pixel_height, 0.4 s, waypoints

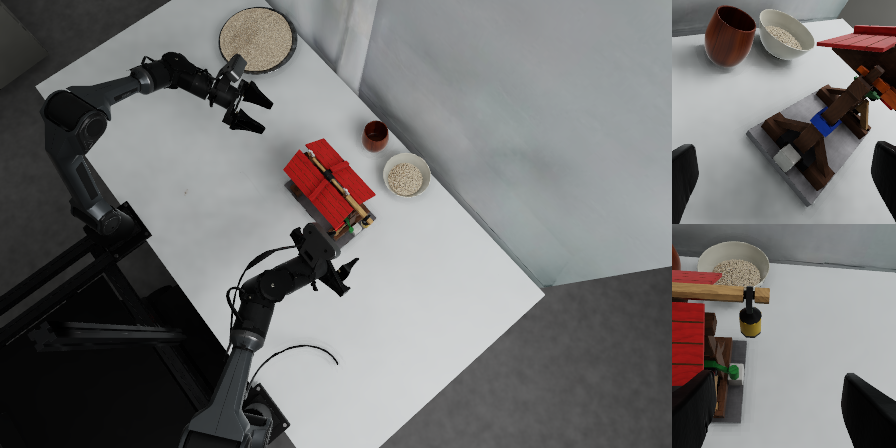R 11 895 181, 63 63 47, 63 -6 -77, 70. L -182 961 531, 85 43 -31, -9 -45 -89, 97. Camera 1132, 0 97 26, 100 0 0

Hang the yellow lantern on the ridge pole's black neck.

R340250237499499502501 L262115170499500500501
